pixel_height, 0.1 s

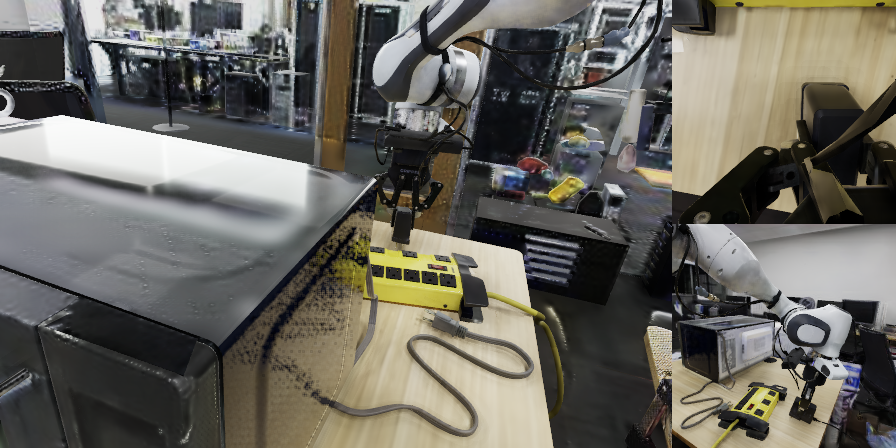R 164 349 784, -2 97 -24, -99 1 10, 32. Camera 395, 4 42 91, 100 -9 0

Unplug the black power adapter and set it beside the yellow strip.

R401223045500500500468
